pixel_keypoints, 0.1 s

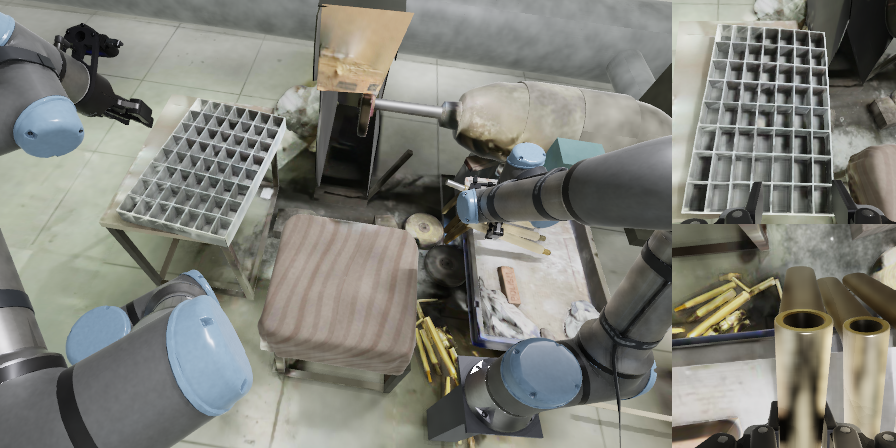R 452 23 1142, 4 58 81, 22 -80 56, 28. L -403 -211 783, 14 9 99, 98 16 -15, 50. Camera 1033, 3 -56 -82

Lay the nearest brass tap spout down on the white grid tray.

R666436424653483437653476424 L304337575360373553333362566
